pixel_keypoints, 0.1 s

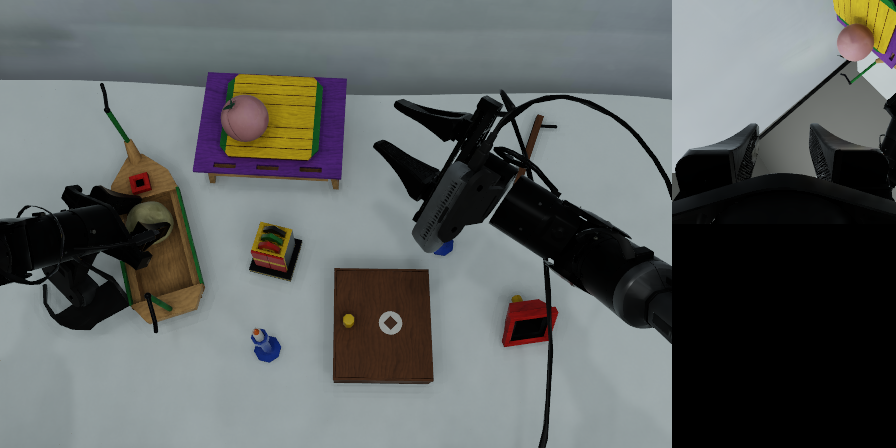R 63 -97 601, -79 -55 26, -38 78 49, 41. L -260 -8 798, 43 -17 89, 75 62 -24, 51. Camera 791, 0 -36 -93

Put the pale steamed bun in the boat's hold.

R661453500575317498547400502 L241518508330515507297471506
